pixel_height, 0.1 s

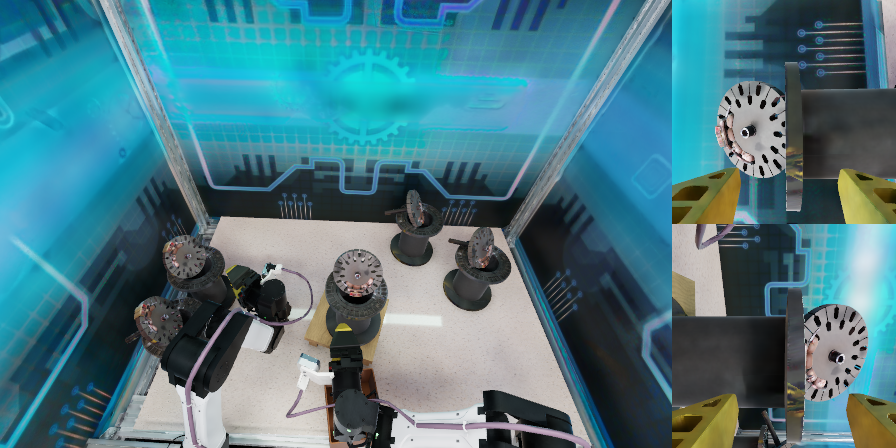R 23 672 292, -6 1 100, -2 -100 1, 53. L -277 733 477, -81 0 58, -1 100 -2, 53. Camera 895, 1 73 68, 100 -1 0

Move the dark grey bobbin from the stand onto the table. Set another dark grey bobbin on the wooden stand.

R344333224500501500501 L230278161500499500501
